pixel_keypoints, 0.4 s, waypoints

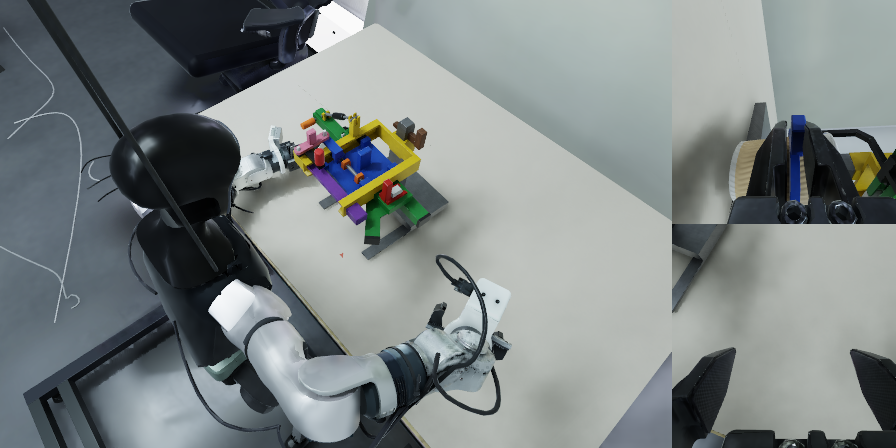R 212 159 669, 34 -7 94, 86 44 -27, 82. L -42 -190 998, 91 -36 21, 3 -47 -88, 10. Camera 824, 0 -52 -85

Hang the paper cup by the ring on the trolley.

R627686500600623501661672499 L435407504482380510482388501
